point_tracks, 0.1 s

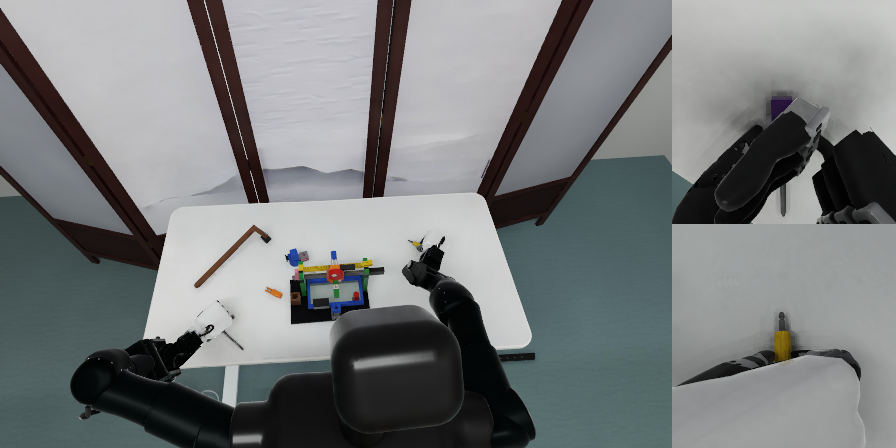R 286 72 1370, -38 13 92, 65 -67 37, 13, tips -18 143 184, -14 176 188, -25 143 149, -46 148 144, -68 151 138. L -351 318 1214, 0 56 83, 64 -64 43, 31, tips 44 115 189, 45 185 194, 49 130 149, 69 134 140, 89 138 129. Camera 1182, -1 -57 -82
0: (440.8, 241.8, 1.260)
1: (416.4, 248.4, 1.364)
2: (421.9, 241.7, 1.376)
3: (-0.018, 0.143, 0.184)
4: (-0.014, 0.176, 0.188)
5: (-0.025, 0.143, 0.149)
6: (-0.046, 0.148, 0.144)
7: (-0.068, 0.151, 0.138)
10: (210.8, 313.5, 1.115)
11: (227.4, 322.2, 1.225)
12: (214.6, 334.8, 1.203)
13: (0.044, 0.115, 0.189)
14: (0.045, 0.185, 0.194)
15: (0.049, 0.130, 0.149)
16: (0.069, 0.134, 0.140)
17: (0.089, 0.138, 0.129)

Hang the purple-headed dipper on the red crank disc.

0: (440.7, 241.8, 1.260)
1: (417.5, 247.0, 1.366)
2: (420.8, 243.0, 1.374)
10: (210.7, 313.6, 1.115)
11: (226.6, 322.9, 1.224)
12: (215.2, 334.1, 1.204)
13: (0.044, 0.116, 0.189)
14: (0.044, 0.185, 0.194)
15: (0.049, 0.130, 0.148)
